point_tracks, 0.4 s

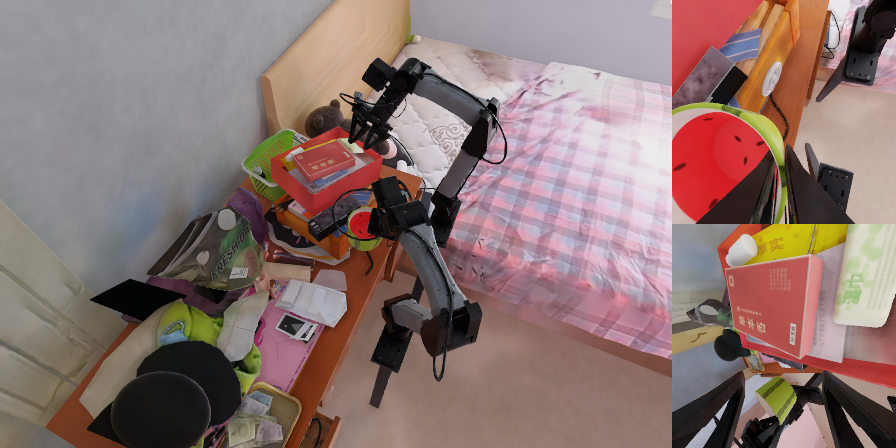R 68 -237 1211, -57 73 37, 63 11 77, 71. L 129 10 1117, -4 9 99, 97 23 1, 9. Camera 1128, 0 -59 -80
0: (385.1, 107.5, 1.167)
1: (350.0, 137.8, 1.176)
2: (368.5, 146.1, 1.246)
10: (392.0, 223.6, 0.998)
11: (389.6, 229.1, 1.117)
12: (379.1, 226.6, 1.117)

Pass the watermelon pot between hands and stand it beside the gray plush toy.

0: (384.6, 105.6, 1.170)
1: (349.8, 136.0, 1.184)
2: (368.4, 143.5, 1.252)
10: (400.6, 213.5, 1.022)
11: (400.4, 225.3, 1.137)
12: (393.4, 222.9, 1.140)
